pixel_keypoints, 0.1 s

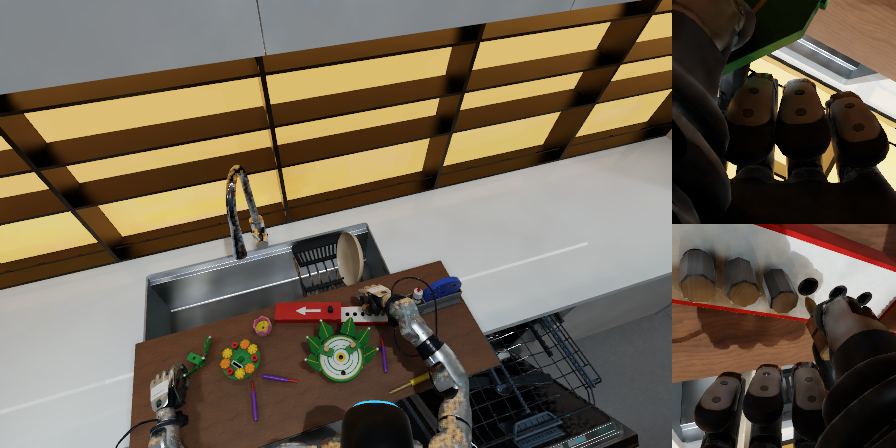R 82 249 1034, -43 72 54, 40 69 -60, 14, tips 14 -93 141, 11 -117 139, 12 -90 92, 28 -90 92, 44 -95 87. L -393 395 924, 30 -1 95, -50 -85 15, 4, tips -4 104 130, -7 119 129, 0 97 84, 14 99 85, 28 102 82. Camera 1038, -1 -63 -78

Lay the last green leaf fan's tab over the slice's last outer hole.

R547586497524619494528630499t500501500i500500500m500500500 L316755499351718499353726500t500499500i500500500
